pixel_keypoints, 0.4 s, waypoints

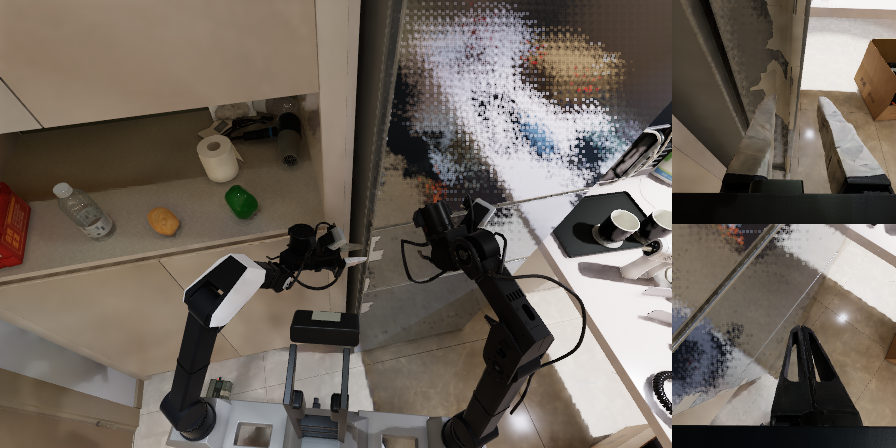R 295 36 806, 50 -12 86, 76 54 -37, 0. L 62 78 951, 93 -8 36, 28 80 -54, 34. Camera 1048, -1 -57 -82

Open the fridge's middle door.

R618538500625520500633527500 L490548509534552510529531506
